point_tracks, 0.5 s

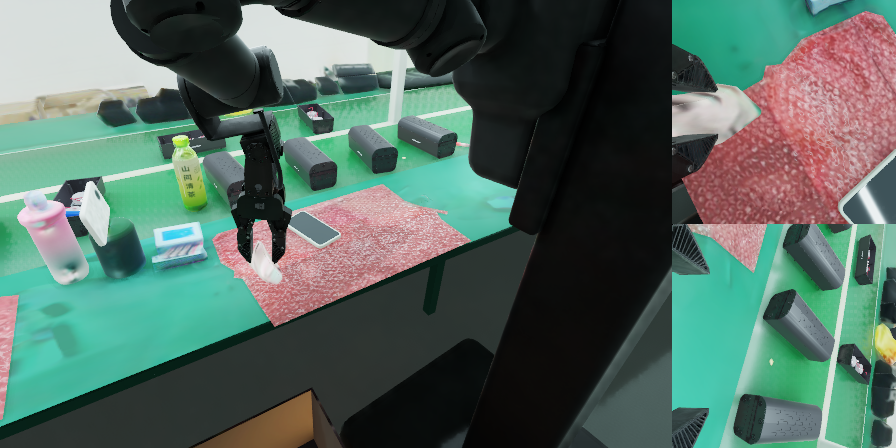R 426 -282 1053, -64 19 75, 65 -40 65, 108. L -140 60 730, -11 78 62, 99 8 8, 39. Camera 552, 0 -83 -55
0: (535.5, 103.1, 0.963)
1: (481.5, 127.1, 1.011)
2: (499.3, 116.4, 1.094)
10: (262.1, 204.8, 0.655)
11: (278.1, 256.6, 0.732)
12: (246.8, 254.4, 0.727)

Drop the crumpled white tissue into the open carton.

10: (257.8, 233.8, 0.612)
11: (262.4, 286.8, 0.684)
12: (250.9, 287.0, 0.680)
